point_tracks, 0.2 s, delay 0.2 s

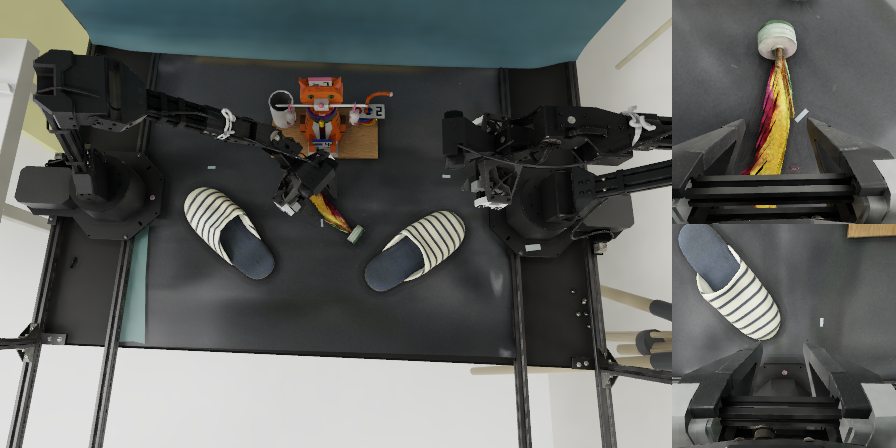R 233 -86 767, -26 22 94, 4 -97 23, 37. L -27 -43 942, 49 59 65, -65 74 -18, 57. Camera 943, 1 -23 -97
0: (508.3, 151.2, 0.654)
1: (465.9, 191.5, 0.760)
2: (464.9, 161.4, 0.774)
10: (293.8, 168.4, 0.865)
11: (312.5, 217.6, 0.935)
12: (335.1, 192.2, 0.949)

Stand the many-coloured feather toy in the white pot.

0: (508.3, 151.2, 0.654)
1: (466.1, 191.7, 0.760)
2: (465.0, 161.1, 0.774)
10: (299.0, 175.2, 0.880)
11: (316.4, 223.4, 0.950)
12: (339.0, 198.1, 0.965)
